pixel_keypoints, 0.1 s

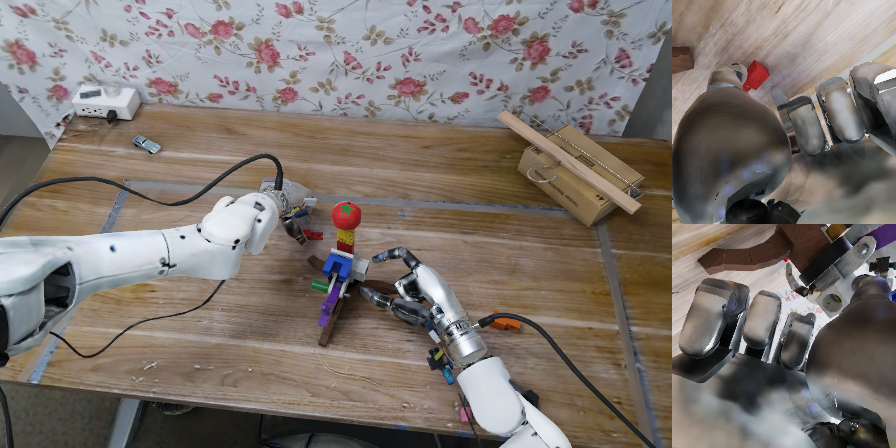R 63 92 903, -93 -29 22, -36 75 -56, 52, tips 26 -128 249, 26 -191 248, 29 -143 144, 51 -138 138, 63 -148 117. L -69 13 1076, 1 60 80, 1 -80 60, 35, tips -45 147 230, -43 191 230, -14 157 133, 6 159 130, 23 168 117. Camera 891, 0 -60 -80

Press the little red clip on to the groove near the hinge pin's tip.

R604613500543553501529607498t500500500i500500500 L464460510468502506467529512t502503499i501498499m500500500r500500500
